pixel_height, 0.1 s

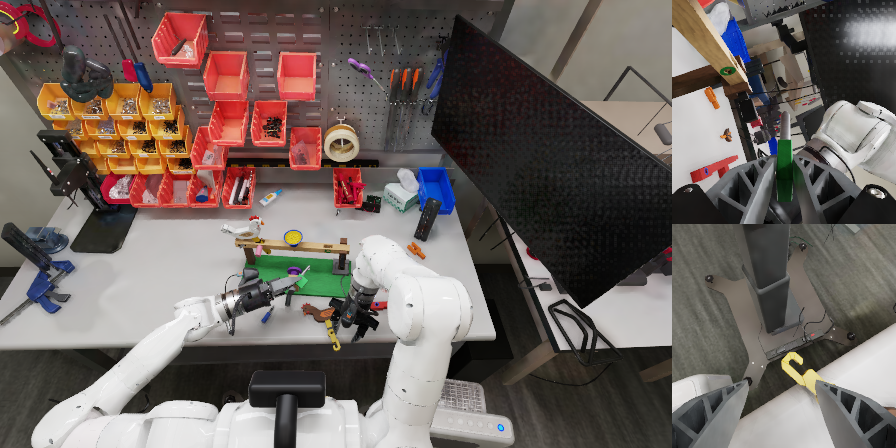R 60 985 373, -23 90 -37, -88 -3 48, 47. L -77 848 469, 93 -9 36, 4 -94 -33, 10. Camera 1046, 3 78 62, 100 -3 0

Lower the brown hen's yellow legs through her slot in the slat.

R344331056489515505501 L298281198500500500490
